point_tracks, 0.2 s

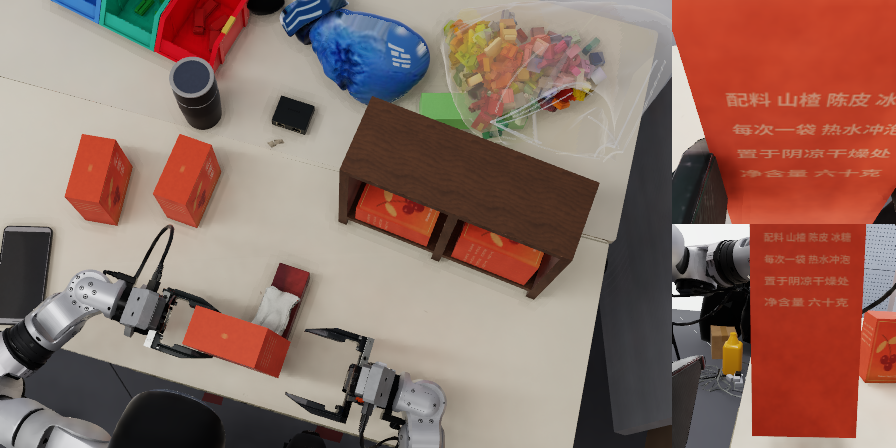R -42 182 1202, -94 -31 -10, 29 -94 19, 81. L -164 147 1220, 94 33 4, -32 93 -20, 49. Camera 1392, 0 -29 -96
0: (390.4, 391.4, 1.213)
1: (292.1, 401.9, 1.192)
2: (315.3, 326.9, 1.211)
10: (125.2, 305.2, 1.215)
11: (202.6, 360.1, 1.214)
12: (220.7, 310.2, 1.227)

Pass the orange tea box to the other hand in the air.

0: (391.5, 392.4, 1.213)
1: (292.9, 401.7, 1.192)
2: (317.4, 326.4, 1.212)
10: (124.1, 304.7, 1.215)
11: (207.4, 343.4, 1.217)
12: (214.2, 324.4, 1.222)
